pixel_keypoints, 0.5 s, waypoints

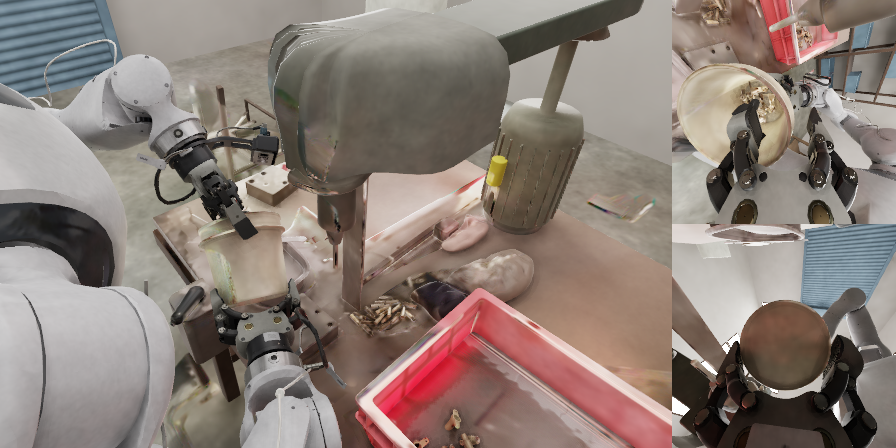R -126 99 688, -31 -58 76, -95 17 -26, 112. L -128 16 650, 58 81 1, 25 -16 -96, 62. Camera 687, 0 -77 -64

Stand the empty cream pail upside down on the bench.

R438725461462607458380636469 L355366523404455521401474525
